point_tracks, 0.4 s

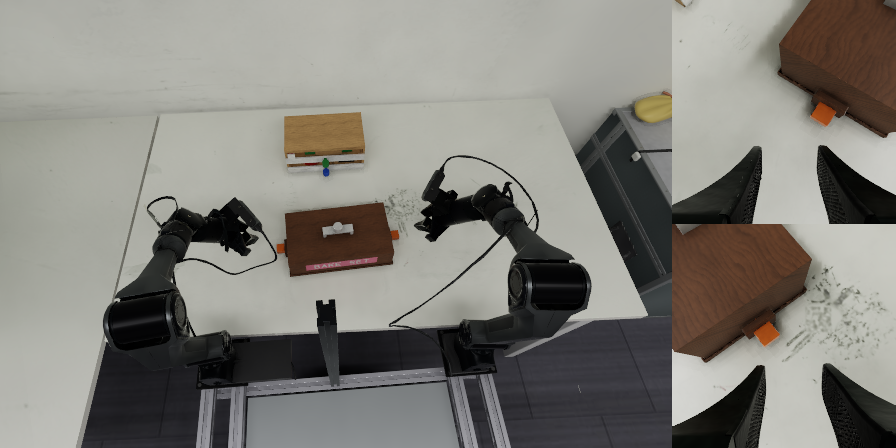R 224 -11 965, -45 14 88, 49 -79 38, 37. L -224 24 953, 41 8 91, 65 68 -35, 38. Camera 954, -1 -49 -87
0: (456.7, 211.5, 0.859)
1: (418.1, 228.4, 0.954)
2: (427.0, 211.0, 0.976)
10: (215.3, 230.3, 0.844)
11: (254.8, 241.3, 0.943)
12: (242.1, 225.8, 0.963)

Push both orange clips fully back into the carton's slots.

0: (458.0, 212.0, 0.858)
1: (419.2, 229.0, 0.953)
2: (428.4, 211.6, 0.975)
10: (215.0, 231.6, 0.843)
11: (254.6, 242.4, 0.942)
12: (241.9, 226.8, 0.962)
